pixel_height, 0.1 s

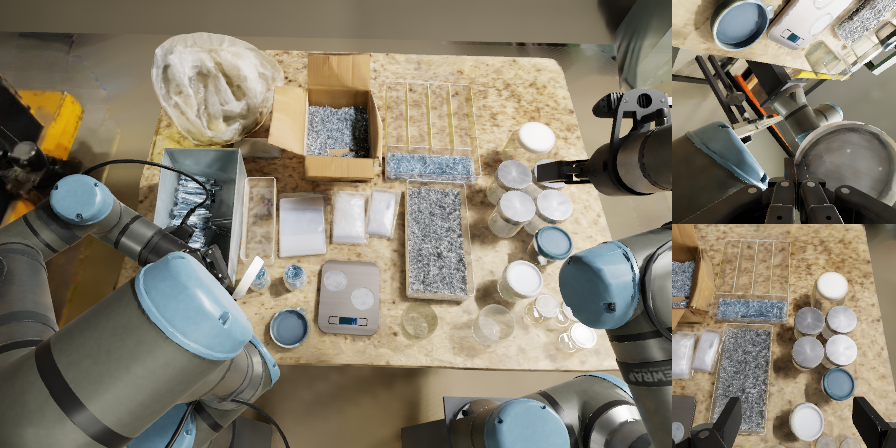R 386 591 387, 2 88 47, 100 -1 -1, 88. L -185 784 248, 85 33 -42, 53 -53 66, 3. Camera 1003, 1 89 45, 100 -1 0

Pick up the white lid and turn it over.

L246282275471499485497
